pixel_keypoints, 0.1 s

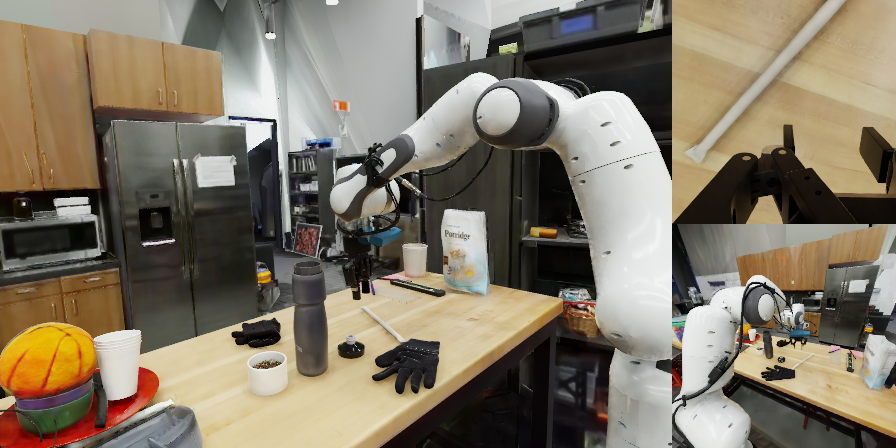R 69 187 1047, 9 99 12, -50 15 -85, 50. Camera 432, -4 -99 -14

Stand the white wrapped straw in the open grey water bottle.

R521536561534594547514602556
